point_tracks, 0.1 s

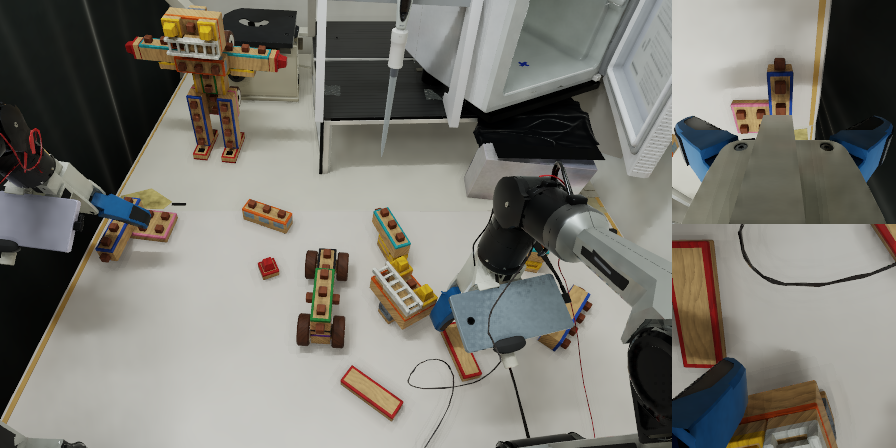R 197 154 746, -5 66 75, -97 15 -19, 54. L -406 -8 802, -3 42 91, -99 -14 3, 53. Camera 705, 5 -66 -75
0: (479.8, 277.3, 0.656)
1: (480.0, 315.7, 0.754)
2: (437.4, 324.5, 0.739)
10: (65.9, 184.8, 0.693)
11: (80.1, 216.6, 0.803)
12: (121.1, 222.4, 0.801)

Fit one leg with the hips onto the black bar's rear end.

0: (479.8, 277.3, 0.656)
1: (479.9, 315.7, 0.753)
2: (437.6, 324.5, 0.739)
10: (67.3, 182.8, 0.696)
11: (82.6, 214.3, 0.807)
12: (124.0, 219.3, 0.803)
